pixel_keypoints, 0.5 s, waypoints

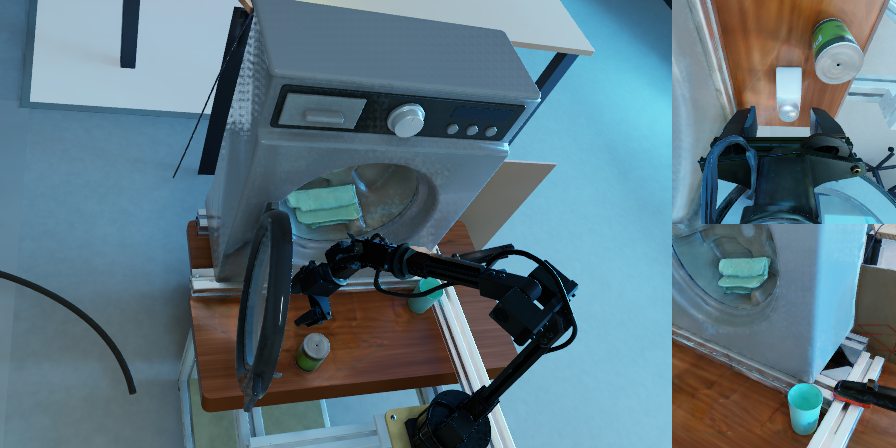R -56 128 952, -64 54 55, 26 82 -50, 50. Camera 918, 31 -58 -75

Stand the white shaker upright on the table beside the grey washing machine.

R508572504452599502465661500
